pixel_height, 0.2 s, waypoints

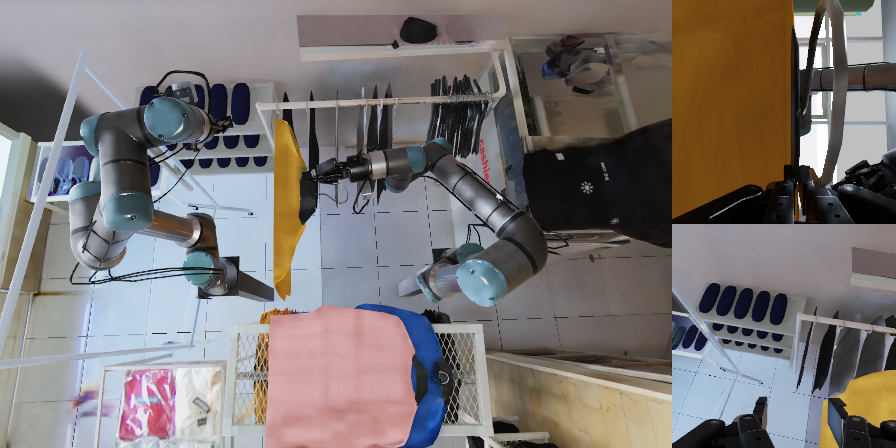R -317 832 475, -9 89 44, 98 -1 22, 53. L -80 928 389, -99 2 -16, -2 -100 0, 7. Camera 1492, 0 96 26, 100 0 0

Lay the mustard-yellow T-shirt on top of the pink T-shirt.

R210130661500500501499 L307176568500500500493
